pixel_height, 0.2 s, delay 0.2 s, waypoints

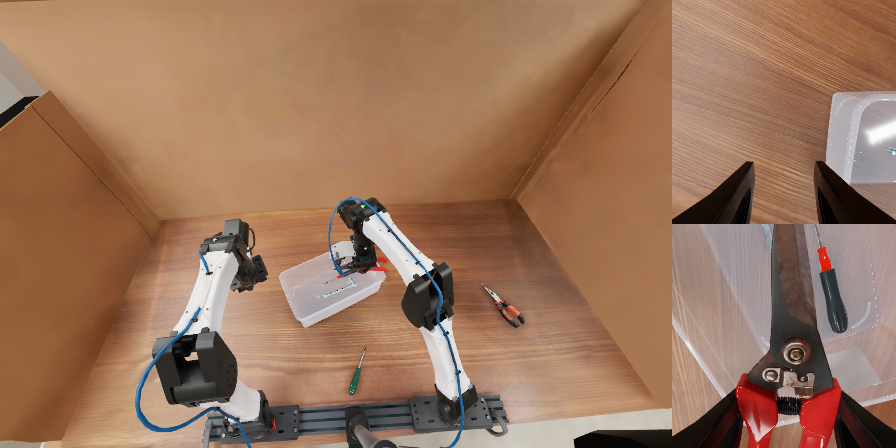R 59 753 438, 1 100 -2, -12 2 99, 49. L -264 731 370, -2 99 16, 89 -6 46, 36. Camera 900, -2 78 62, 100 3 0

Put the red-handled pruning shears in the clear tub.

R349270107502488501459 L255282169499499501501
